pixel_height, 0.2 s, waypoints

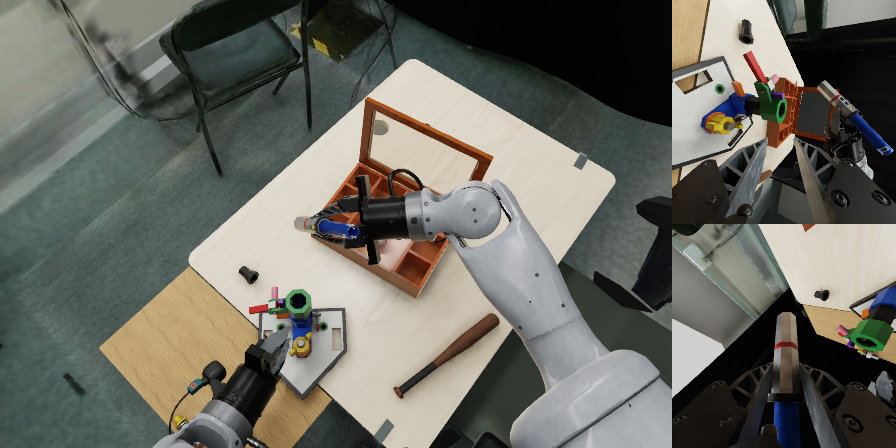R -29 676 361, -94 33 5, 17 59 -79, 26. L -75 754 194, 44 38 81, 9 -92 38, 31. Camera 902, 0 88 47, 100 0 0

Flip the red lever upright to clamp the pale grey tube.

R317233227485506492474 L290339148500500500501
